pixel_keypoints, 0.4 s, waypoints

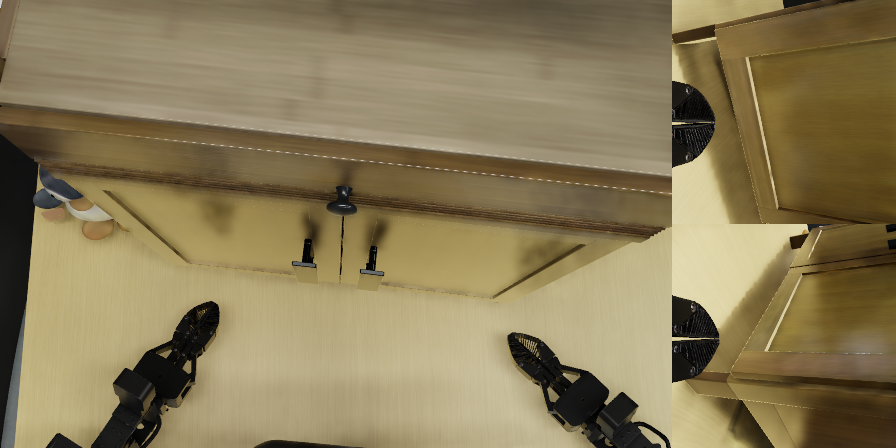R 283 186 1104, -63 -64 44, 75 -64 16, 0. L -200 139 1110, 48 -74 47, 87 48 -14, 0. Camera 1199, 0 -23 -97

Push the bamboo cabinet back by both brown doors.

R735738494667668490675655491 L352713499411637495402625495
